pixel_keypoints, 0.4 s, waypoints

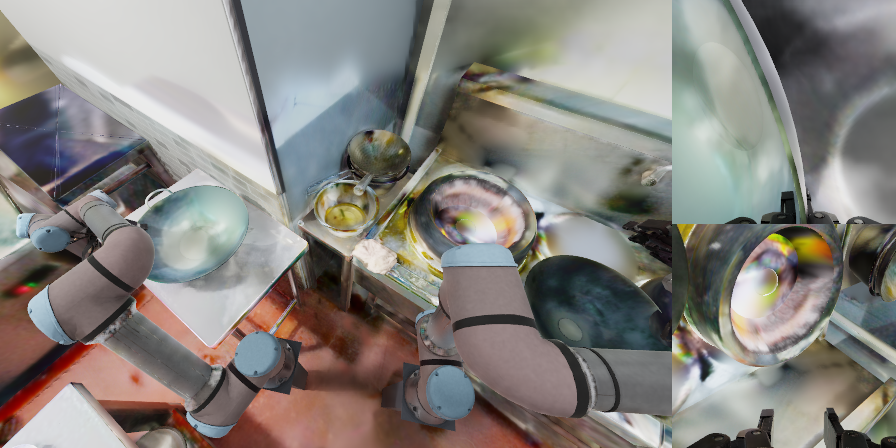R 729 19 660, -2 -37 93, -64 -71 -29, 38. L -759 12 1065, 60 2 80, -77 27 57, 6. Camera 1027, 0 -56 -83

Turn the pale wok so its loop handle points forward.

R854546500800522498792501502 L266552421301540440303536449
